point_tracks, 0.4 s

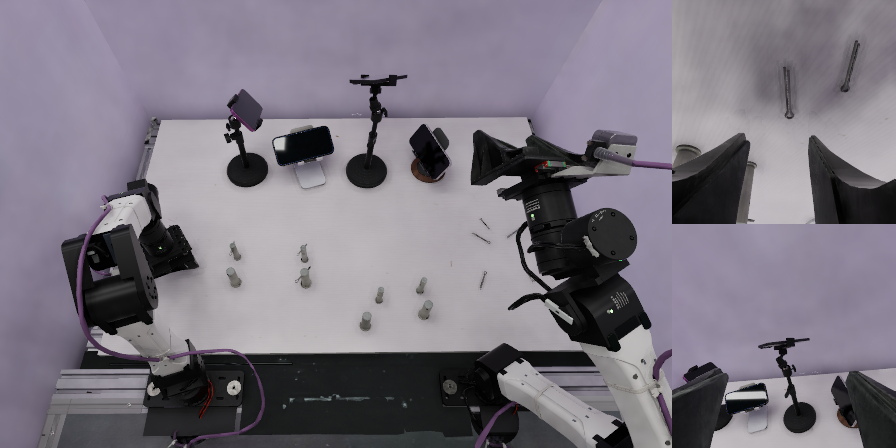R 246 -119 617, -10 -96 26, 93 0 36, 86. L -351 80 1035, 0 53 85, -50 -73 46, 43. Camera 960, 0 -52 -85
0: (529.2, 221.1, 0.585)
1: (479.6, 137.2, 0.598)
2: (539.4, 142.0, 0.636)
10: (172.0, 231.5, 0.934)
11: (183.4, 247.6, 1.050)
12: (192.7, 268.0, 1.021)

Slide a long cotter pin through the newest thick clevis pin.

0: (529.1, 221.2, 0.585)
1: (479.5, 137.2, 0.598)
2: (539.3, 142.0, 0.636)
10: (171.8, 230.8, 0.938)
11: (182.9, 246.4, 1.055)
12: (193.4, 266.4, 1.027)
